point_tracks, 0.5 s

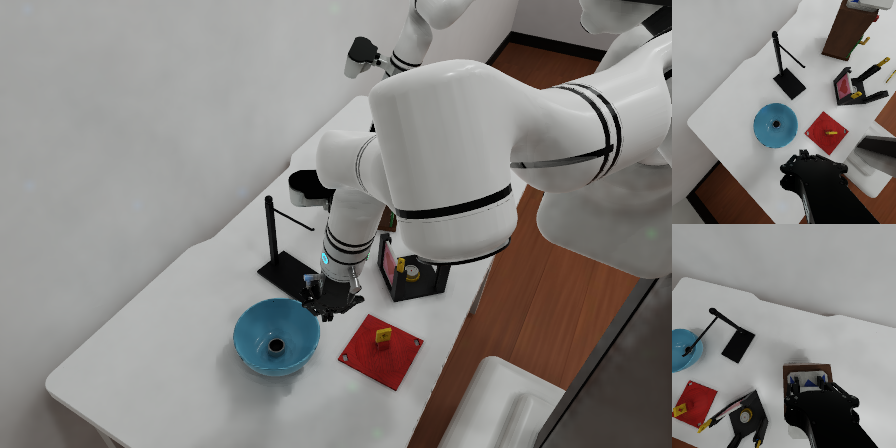R 68 -163 1073, -28 67 69, 20 -66 72, 39. L -14 137 754, -15 61 78, 97 -5 22, 3. Camera 799, 1 -73 -68
0: (387.6, 101.4, 0.990)
1: (365.5, 155.8, 1.051)
2: (369.8, 140.5, 1.094)
10: (339.1, 272.6, 0.660)
11: (334.4, 313.9, 0.757)
12: (319.3, 315.3, 0.752)

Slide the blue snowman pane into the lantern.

0: (402.4, 98.6, 0.960)
1: (371.1, 147.3, 1.033)
2: (380.6, 134.0, 1.068)
10: (339.2, 272.5, 0.660)
11: (334.4, 313.8, 0.757)
12: (319.3, 315.2, 0.752)
